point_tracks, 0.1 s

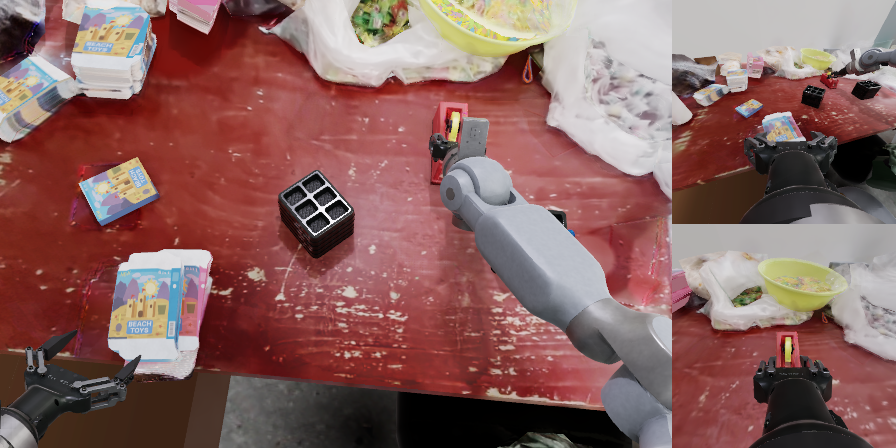R 224 -168 1150, 8 -40 91, 100 9 -5, 52. L -319 166 842, 29 -40 87, 94 30 -17, 102. Camera 1010, 0 -44 -90
0: (460.0, 154.9, 1.041)
1: (434.2, 135.0, 1.152)
2: (471.9, 138.0, 1.149)
10: (48.3, 398.5, 0.738)
11: (147.0, 357.4, 0.831)
12: (71.2, 328.3, 0.852)

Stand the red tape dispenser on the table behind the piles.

0: (461.4, 153.7, 1.040)
1: (427.6, 133.3, 1.152)
2: (480.7, 137.5, 1.148)
